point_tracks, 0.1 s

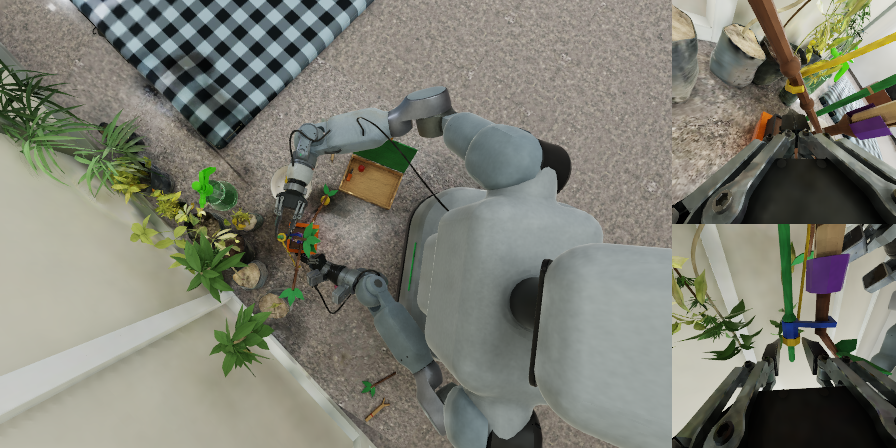R -152 30 884, -24 95 -20, 97 24 -4, 32. L -134 105 1081, -82 -33 46, -1 -81 -59, 0. Camera 1251, -1 -6 -100
0: (293.7, 195.0, 0.908)
1: (273.4, 232.2, 0.885)
2: (291.1, 236.6, 0.883)
10: (325.1, 268.1, 1.025)
11: (296.9, 252.2, 1.075)
12: (297.4, 256.6, 1.087)

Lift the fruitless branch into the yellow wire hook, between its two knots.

0: (293.8, 195.0, 0.908)
1: (272.3, 231.9, 0.886)
2: (292.4, 237.0, 0.883)
10: (325.6, 267.9, 1.026)
11: (297.4, 252.1, 1.076)
12: (297.9, 256.4, 1.088)
